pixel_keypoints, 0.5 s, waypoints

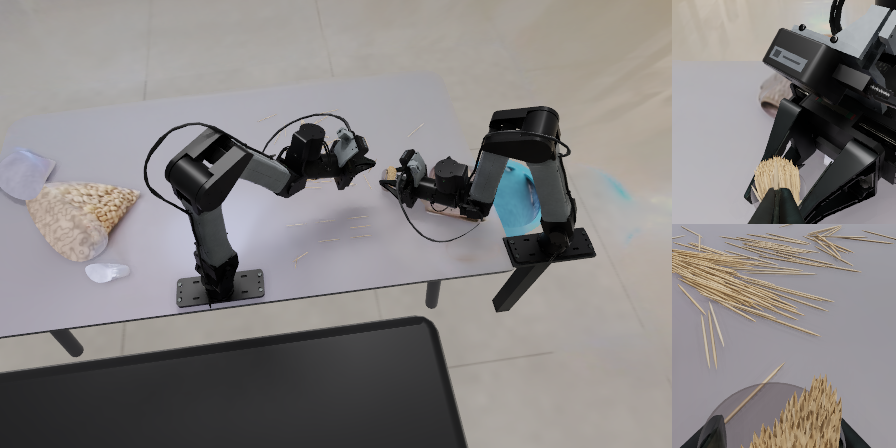R 135 -119 1233, -84 -29 47, 50 -74 44, 37. L 81 -145 1141, 91 -10 40, 28 86 -43, 1. Camera 1037, 0 -51 -86

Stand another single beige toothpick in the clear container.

R594449500547441502555422498 L500421540547409519545403517
